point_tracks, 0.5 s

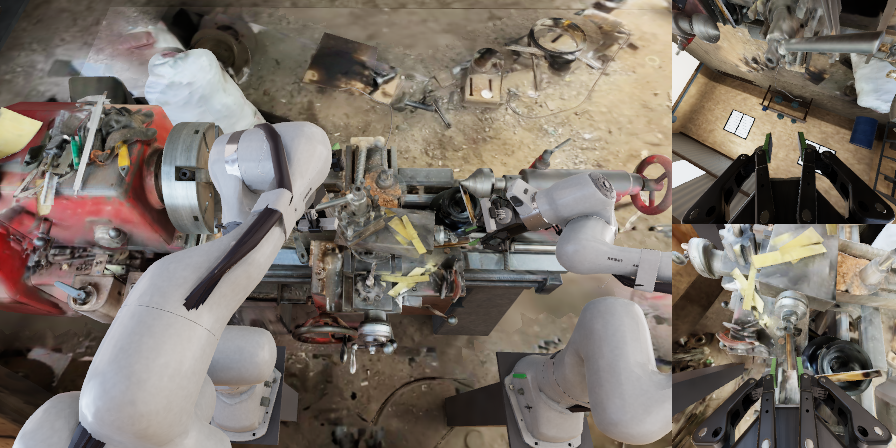R 375 34 1100, -54 33 78, -10 -94 33, 31. L -21 -150 849, 33 -50 80, -90 9 43, 44. Camera 1129, -2 -45 -89
0: (511.0, 221.6, 1.007)
1: (474.7, 245.2, 1.092)
2: (470.8, 227.7, 1.109)
10: (304.0, 175.9, 0.752)
11: (312.8, 155.4, 0.862)
12: (339.9, 150.2, 0.835)

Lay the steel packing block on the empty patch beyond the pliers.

0: (510.1, 221.6, 1.008)
1: (474.1, 245.3, 1.093)
2: (470.3, 227.9, 1.110)
10: (304.0, 175.9, 0.752)
11: (313.0, 155.4, 0.862)
12: (339.7, 150.3, 0.835)
